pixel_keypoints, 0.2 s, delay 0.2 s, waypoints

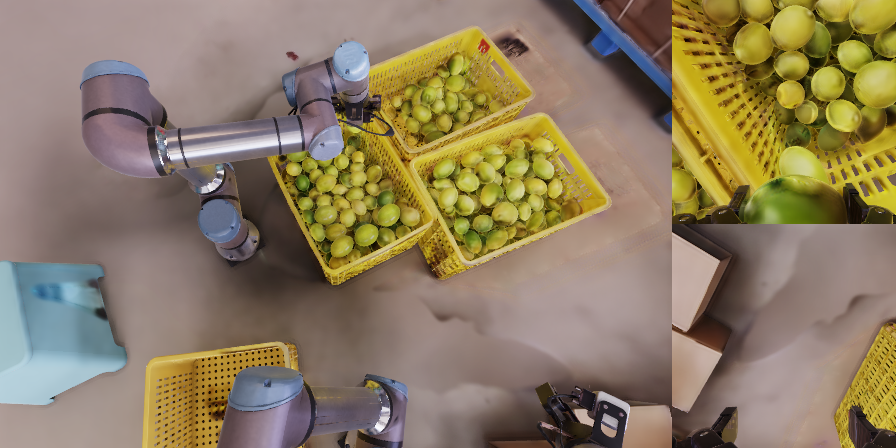R 438 355 649, 39 1 92, -57 -78 24, 88. L 60 -331 1020, 10 4 99, -100 1 10, 76. Camera 1158, 0 -32 -95

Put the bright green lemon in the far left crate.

R746833500750818499707737501 L548269449536313450556309455
